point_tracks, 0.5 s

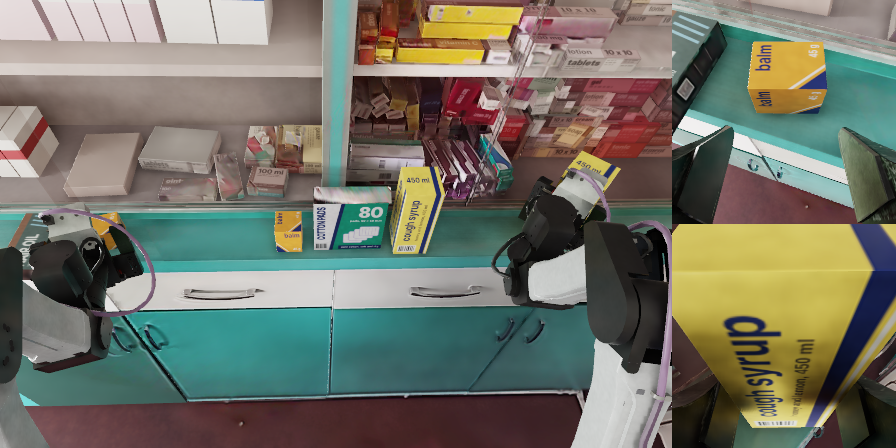R 431 -26 805, 69 -53 49, 72 54 -43, 66. L -425 53 777, -34 -54 76, 94 -25 25, 86. Camera 1591, 3 -63 -78
0: (536.7, 246.0, 0.746)
1: (545.0, 198.5, 0.823)
2: (589.1, 222.7, 0.786)
10: (95.2, 298.6, 0.685)
11: (131.7, 245.9, 0.790)
12: (68.8, 261.5, 0.764)

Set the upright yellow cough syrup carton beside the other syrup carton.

0: (537.2, 244.9, 0.744)
1: (547.3, 197.1, 0.819)
2: (588.6, 220.3, 0.784)
10: (95.2, 298.7, 0.685)
11: (132.0, 245.9, 0.790)
12: (68.5, 261.6, 0.764)
